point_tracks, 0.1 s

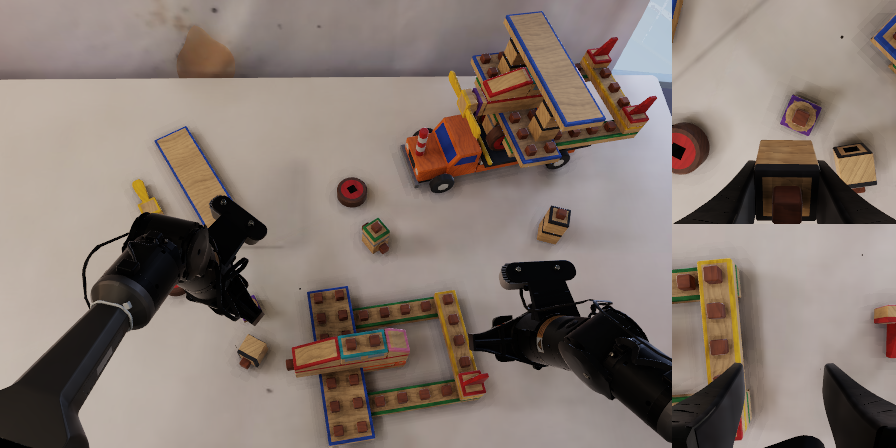R 239 145 758, -6 13 99, 100 -5 7, 45. L -154 89 783, 6 31 95, 77 59 -24, 31. Camera 845, 0 -48 -88
0: (555.9, 339.7, 0.639)
1: (492.1, 335.1, 0.756)
2: (540.1, 332.2, 0.760)
10: (198.6, 268.5, 0.669)
11: (237.4, 300.4, 0.777)
12: (210.3, 277.6, 0.789)

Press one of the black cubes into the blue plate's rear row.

0: (613.2, 354.7, 0.647)
1: (543.3, 312.5, 0.762)
2: (592.4, 311.4, 0.764)
10: (221.7, 267.0, 0.606)
11: (259.3, 282.5, 0.721)
12: (249.2, 271.1, 0.725)
